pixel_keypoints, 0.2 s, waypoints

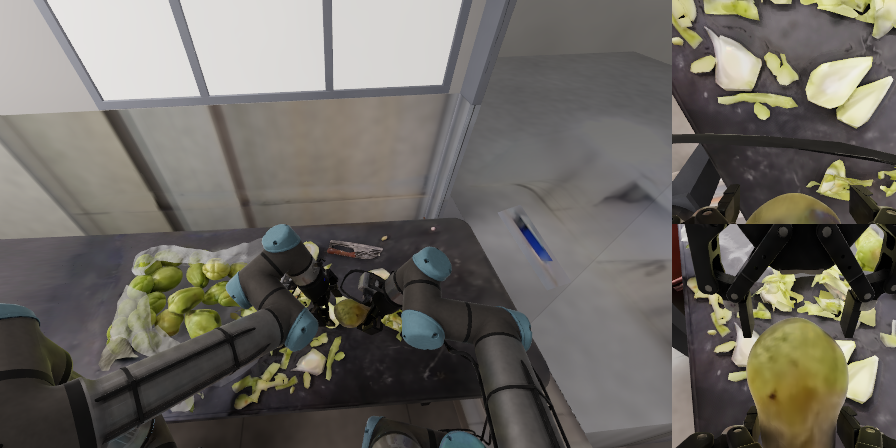R 77 259 820, -40 58 71, 22 -69 69, 65. L 0 247 834, 42 70 58, 22 -70 68, 87. Camera 974, -1 -70 -71

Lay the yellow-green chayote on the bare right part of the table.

R549611498526648516528626483 L480593500504603504495657497
